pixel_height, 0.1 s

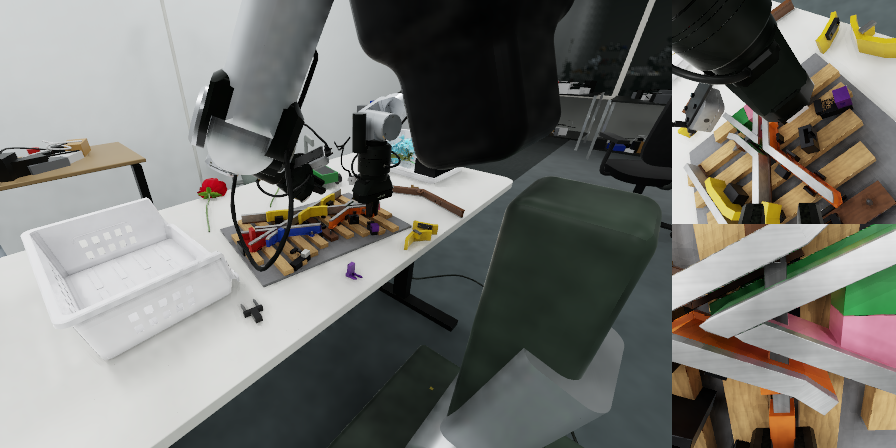R 105 405 813, 0 100 -1, 82 0 58, 12. L -45 302 757, 73 55 40, 13 46 -88, 19. Camera 447, 0 48 88, 100 0 0

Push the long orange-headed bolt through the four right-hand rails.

R371212042500500500488 L319187146500500500501
